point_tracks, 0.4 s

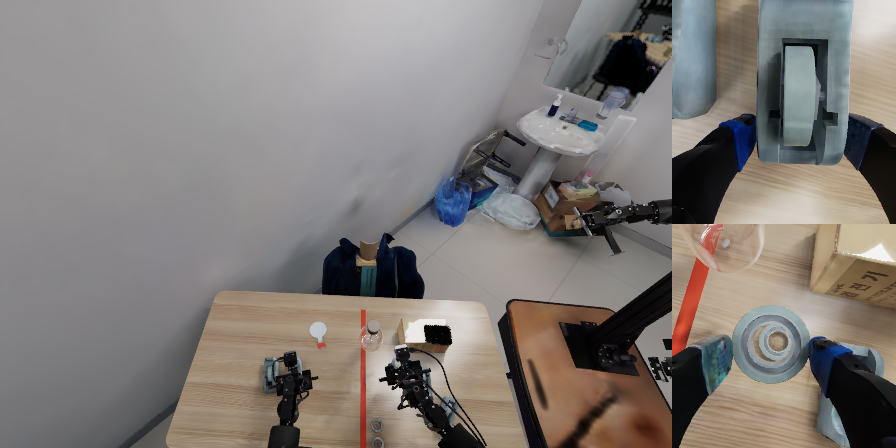R 217 485 1114, -4 4 100, 98 -17 4, 47. L -145 566 1154, -5 43 90, 98 -15 12, 52. Camera 1278, -1 -69 -73
0: (407.7, 379.8, 0.994)
1: (389.3, 366.1, 1.113)
2: (408.2, 362.4, 1.116)
10: (293.1, 382.8, 1.045)
11: (305.4, 380.1, 1.158)
12: (285.5, 384.3, 1.149)

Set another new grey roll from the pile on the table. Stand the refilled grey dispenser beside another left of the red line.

0: (408.3, 384.5, 0.971)
1: (394.8, 364.0, 1.090)
2: (401.4, 361.8, 1.090)
10: (287.9, 384.4, 1.054)
11: (294.8, 383.0, 1.164)
12: (286.4, 384.8, 1.160)
